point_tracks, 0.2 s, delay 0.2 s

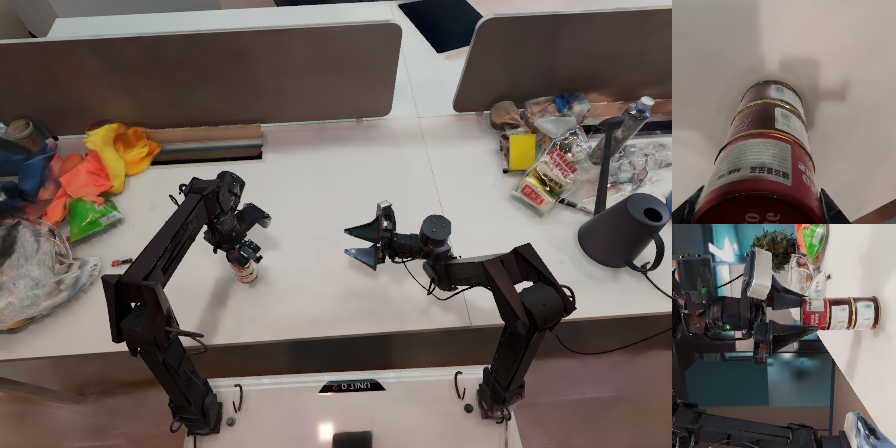R 31 42 855, -100 -6 6, 2 53 85, 87. L -231 77 902, 1 54 84, 79 51 -34, 52. Camera 911, -2 -52 -85
0: (404.4, 246.2, 0.847)
1: (350.3, 230.2, 0.809)
2: (349.8, 254.0, 0.900)
10: (224.7, 229.8, 0.801)
11: (248.5, 265.1, 0.890)
12: (226.8, 248.5, 0.914)

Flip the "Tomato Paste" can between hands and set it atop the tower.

0: (404.4, 246.3, 0.847)
1: (350.3, 230.2, 0.809)
2: (349.8, 254.1, 0.900)
10: (225.0, 230.3, 0.804)
11: (246.8, 263.9, 0.896)
12: (229.1, 250.1, 0.916)
